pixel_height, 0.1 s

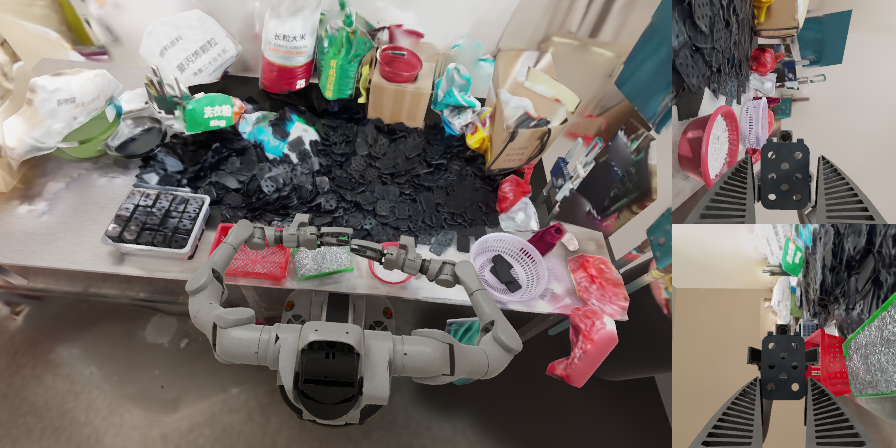R 76 1137 636, -95 0 31, 0 100 0, 50. L 53 1136 676, 100 0 0, 0 -100 0, 73. Camera 1346, 1 84 54, 100 -1 0

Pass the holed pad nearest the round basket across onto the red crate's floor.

R355247209500500500496 L348237210500500500495
